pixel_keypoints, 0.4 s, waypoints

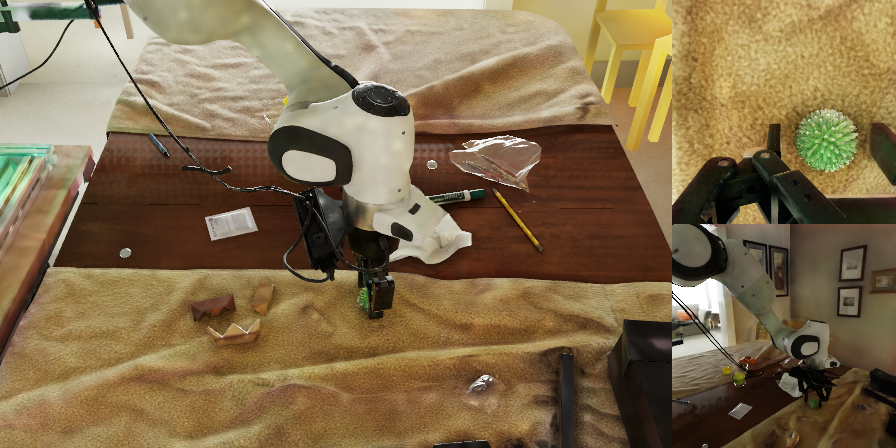R 51 110 1097, 0 75 66, -21 -64 73, 62. Camera 834, 0 -75 -66

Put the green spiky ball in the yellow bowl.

R536520499541640498526578501
